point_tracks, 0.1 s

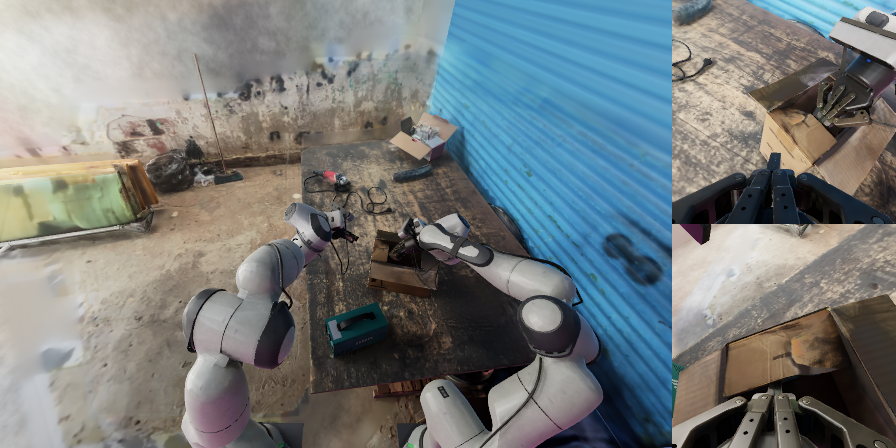R 231 141 1168, -63 43 65, 46 -46 76, 0. L 81 59 1108, 67 29 68, 56 41 -72, 0. Camera 1149, -2 -70 -72
0: (410.6, 246.0, 1.090)
1: (387.7, 257.4, 1.160)
2: (389.1, 254.8, 1.175)
10: (336.3, 230.3, 1.026)
11: (356.9, 239.3, 1.101)
12: (353.9, 237.1, 1.116)

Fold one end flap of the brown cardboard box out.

0: (410.7, 241.9, 1.080)
1: (387.5, 253.5, 1.150)
2: (389.0, 251.0, 1.165)
10: (336.3, 230.3, 1.026)
11: (356.9, 239.3, 1.101)
12: (354.0, 237.1, 1.115)
